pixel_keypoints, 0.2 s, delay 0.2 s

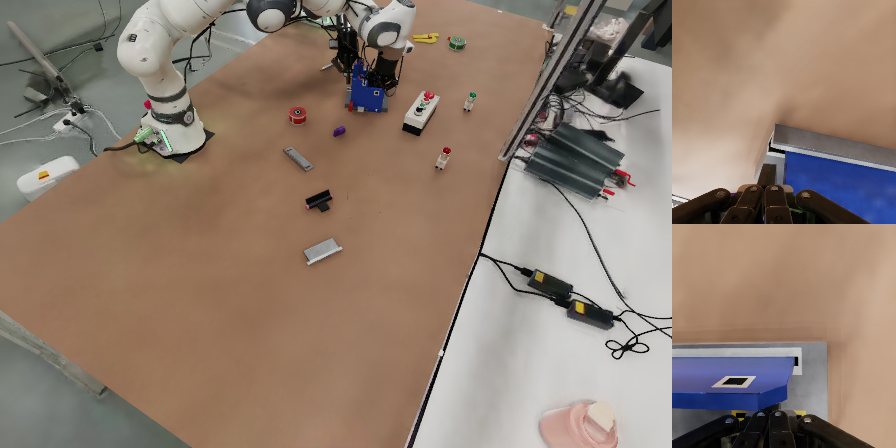R 160 -499 1421, -14 51 85, 98 17 6, 0. L 48 -556 1432, 4 98 17, 98 -7 20, 0. Camera 863, 6 -60 -80

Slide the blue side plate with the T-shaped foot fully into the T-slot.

R548270506537309506542310506 L514241508517289508515289510
